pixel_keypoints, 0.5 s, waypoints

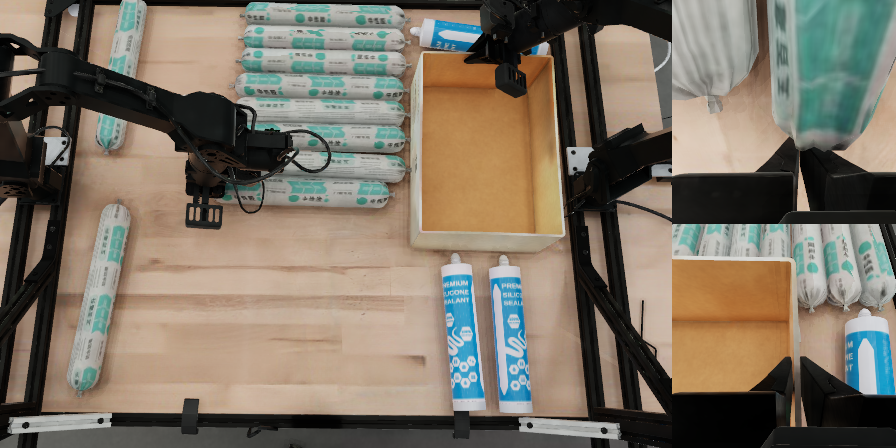R 217 -270 914, -63 17 75, 4 -97 25, 3. L -219 -65 942, -25 24 94, -2 97 -25, 0. Camera 915, 1 -25 -97

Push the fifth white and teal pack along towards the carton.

R700204500633259501633244499 L384403491384464490386421498
